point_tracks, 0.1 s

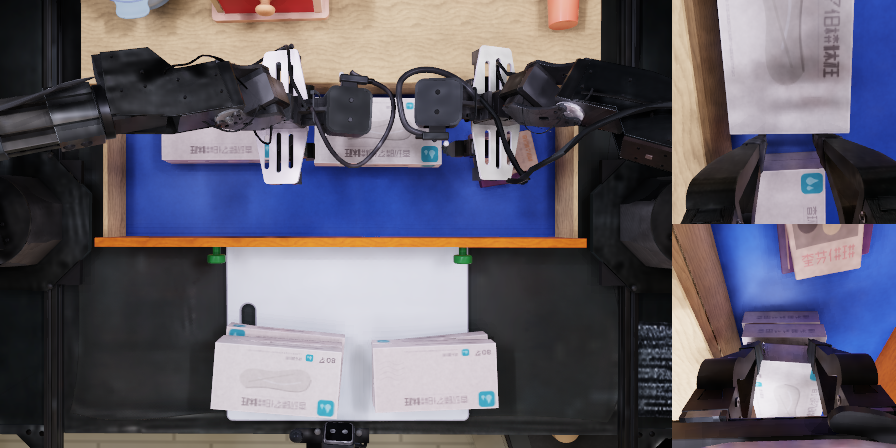R 150 -128 663, -33 -1 94, -1 100 1, 34. L -39 -123 666, 34 -1 94, 0 100 1, 35. Camera 755, -1 1 -100
0: (507.7, 109.0, 0.550)
1: (448.8, 107.3, 0.663)
2: (448.5, 148.3, 0.664)
10: (264.7, 113.8, 0.553)
11: (306.8, 152.3, 0.667)
12: (307.0, 111.3, 0.666)

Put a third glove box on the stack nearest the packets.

0: (501.2, 107.5, 0.561)
1: (442.2, 106.5, 0.673)
2: (441.9, 146.7, 0.673)
10: (271.3, 114.2, 0.565)
11: (313.5, 152.6, 0.677)
12: (314.1, 112.7, 0.677)
